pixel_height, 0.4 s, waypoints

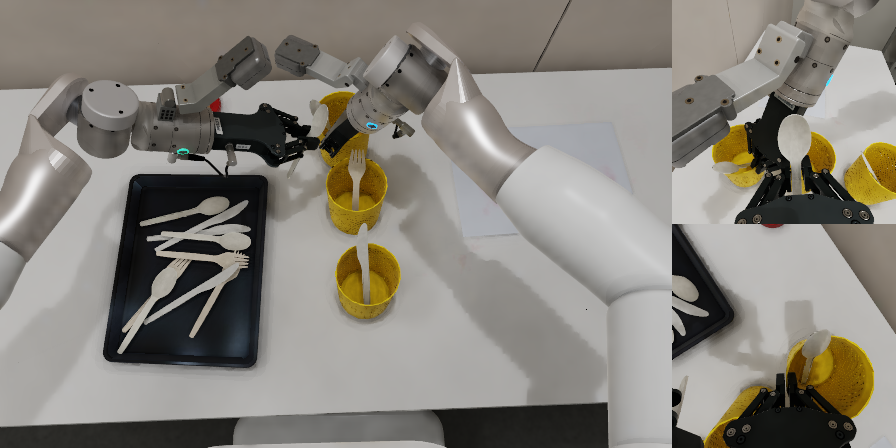R -12 748 443, -35 91 23, 50 -2 86, 4. L -36 652 390, 88 44 19, 27 -13 -96, 12. Camera 852, 0 93 38, 100 0 0

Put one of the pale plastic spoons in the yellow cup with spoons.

R329140104500500500496 L321075215500470458488
